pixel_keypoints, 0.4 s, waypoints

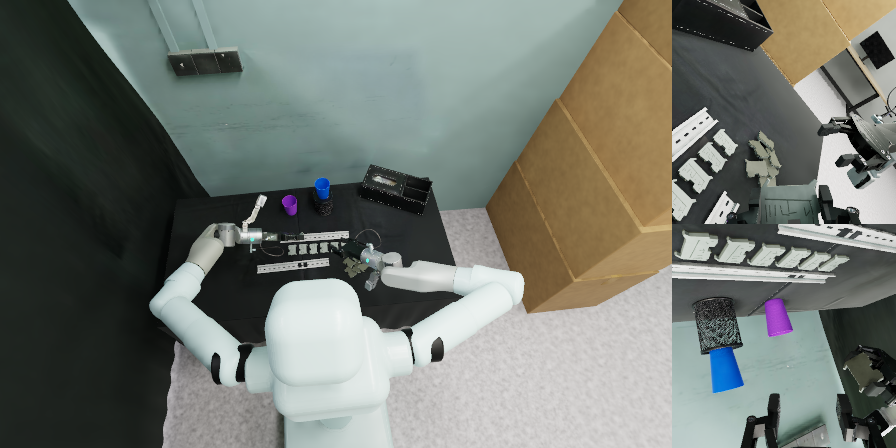R 11 75 1296, -67 -25 70, -72 45 -53, 46. L -141 46 1322, 95 2 32, 31 9 -95, 47. Camera 1336, -2 -52 -85

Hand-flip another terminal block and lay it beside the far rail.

R521537504515531522498538526 L418518534450529552448517537
